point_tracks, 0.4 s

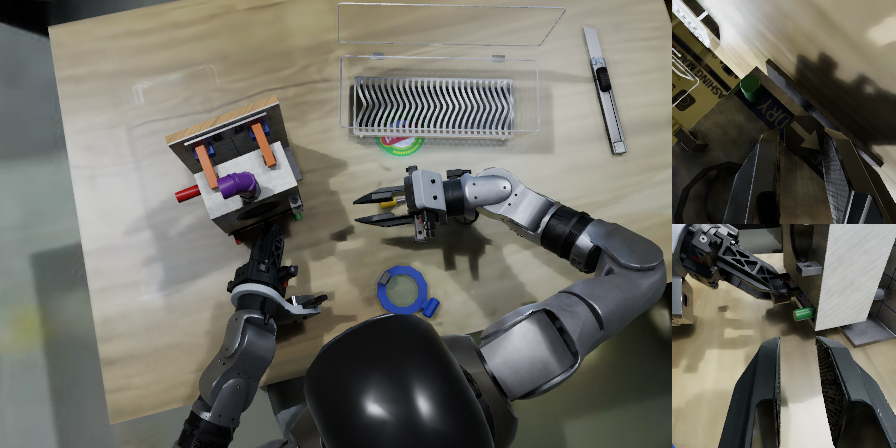R 35 -16 867, -98 12 16, -10 -98 18, 18. L -88 18 899, 11 -79 60, -66 40 64, 20. Camera 931, 0 -17 -99
0: (454.2, 199.9, 0.848)
1: (364.2, 225.7, 0.864)
2: (361.3, 197.8, 0.870)
10: (256.3, 313.4, 0.826)
11: (263.5, 242.5, 0.911)
12: (280.8, 231.4, 0.886)

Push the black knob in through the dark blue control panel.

0: (454.1, 199.8, 0.848)
1: (364.2, 226.0, 0.863)
2: (361.2, 197.6, 0.870)
10: (254.7, 310.6, 0.826)
11: (266.1, 237.5, 0.905)
12: (274.6, 231.7, 0.892)
